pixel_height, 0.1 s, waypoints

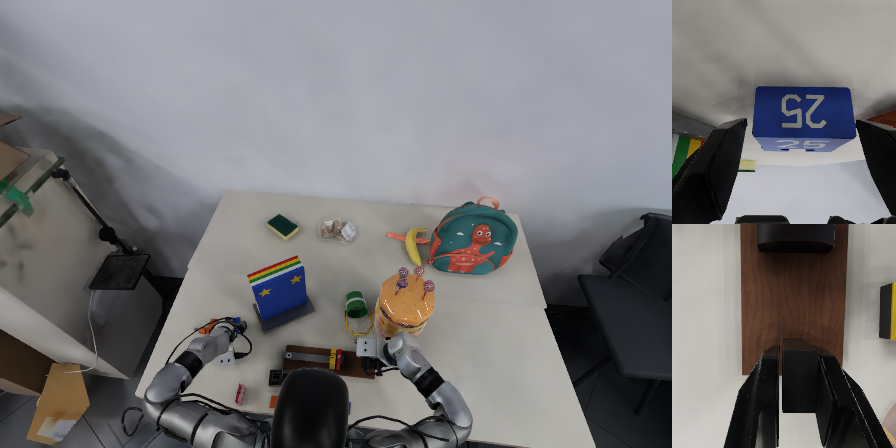R 123 999 323, -42 91 4, 9 0 100, 14. L -294 1013 438, -6 78 63, -100 0 -10, 66. Camera 1030, 2 77 64, 100 -3 0

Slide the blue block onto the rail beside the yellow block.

R370363031499501500486 L232324014500501499501
